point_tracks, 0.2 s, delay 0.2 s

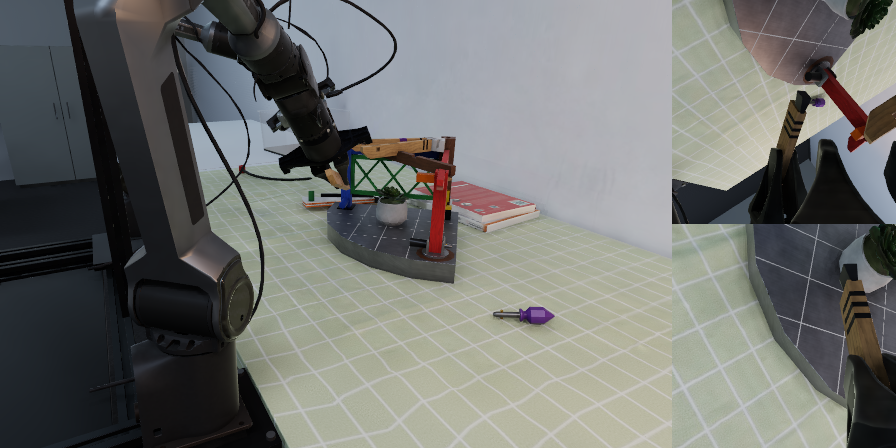R 6 -75 732, 32 53 79, 93 -32 -17, 8. L -24 -167 828, 59 79 -18, 81 -59 6, 28. Camera 337, 0 -94 -34
0: (312.6, 127.1, 0.638)
1: (331.3, 181.1, 0.735)
2: (347.5, 175.2, 0.730)
10: (286.2, 86.0, 0.850)
11: (333.7, 126.0, 0.830)
12: (312.7, 141.1, 0.827)

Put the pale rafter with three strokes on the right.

0: (335.1, 107.5, 0.603)
1: (359.4, 164.2, 0.698)
2: (371.6, 161.6, 0.690)
10: (299.8, 72.7, 0.865)
11: (354.7, 99.3, 0.841)
12: (337.3, 117.9, 0.836)
